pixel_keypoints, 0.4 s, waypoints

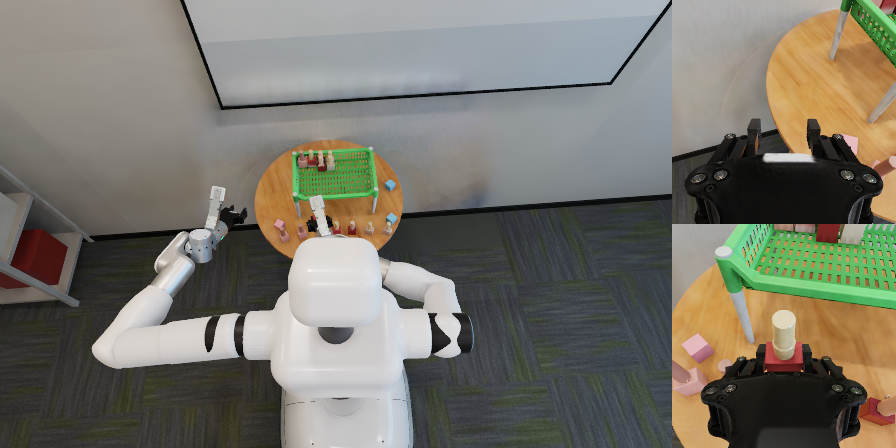R -65 -19 1397, -20 -41 89, 97 -23 11, 31. L -336 -46 1348, 20 -44 88, 97 18 -13, 38. Camera 1340, -2 -48 -88

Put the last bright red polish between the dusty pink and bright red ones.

R489524532480504531486502528 L387503500409482500395478499
